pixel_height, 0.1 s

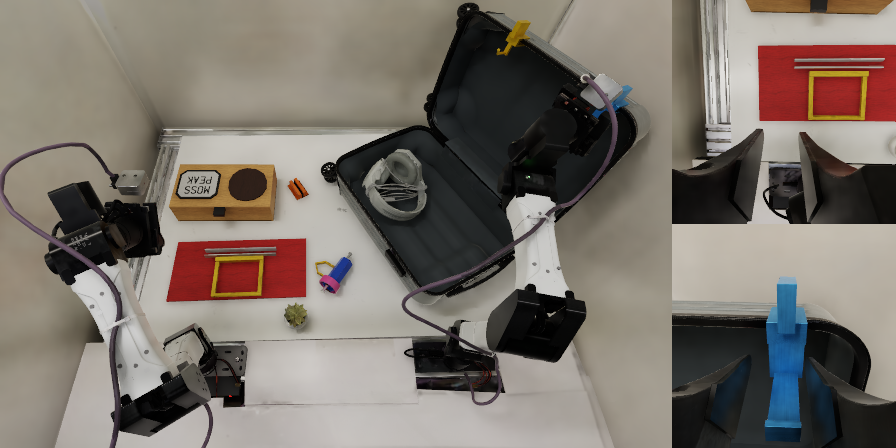R 507 494 545, 84 -20 50, 51 0 -86, 49. L -371 671 364, -4 74 67, 100 1 5, 31. Camera 950, 1 86 52, 100 -2 0

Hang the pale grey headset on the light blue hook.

R587125453499501500501 L151240278500500500501
